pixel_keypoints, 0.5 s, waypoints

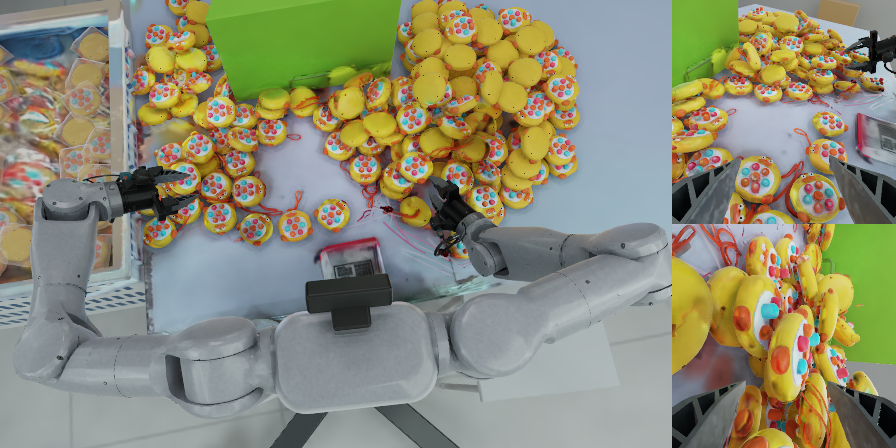R 242 -95 1200, -44 -65 62, -13 -64 -76, 54. L -331 -83 1080, 80 -22 55, 50 76 -41, 60. Camera 1224, -1 -31 -95

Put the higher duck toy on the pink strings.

R622487504595457506595424501 L302461500363466499349425501
